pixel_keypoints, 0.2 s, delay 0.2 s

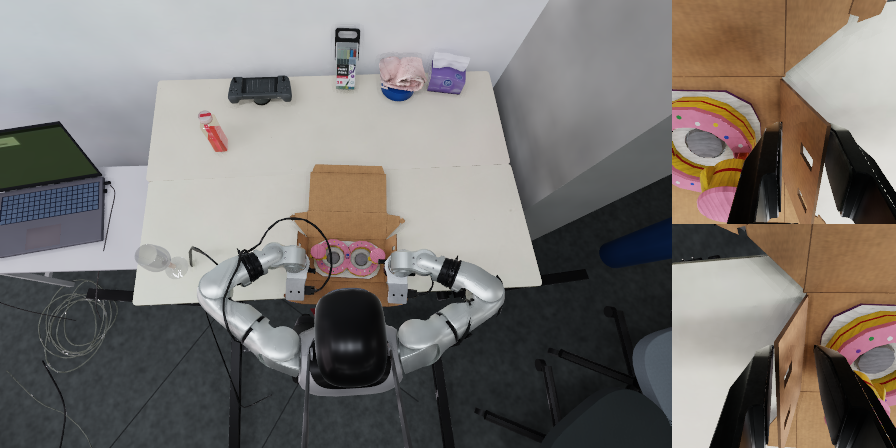R 159 133 952, 4 28 96, -100 -4 5, 23. L -102 128 959, -4 30 95, -100 -3 -3, 23. Camera 1016, 0 -31 -95

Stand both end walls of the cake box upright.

R559561498558574498547574496 L464555493462569495473570493
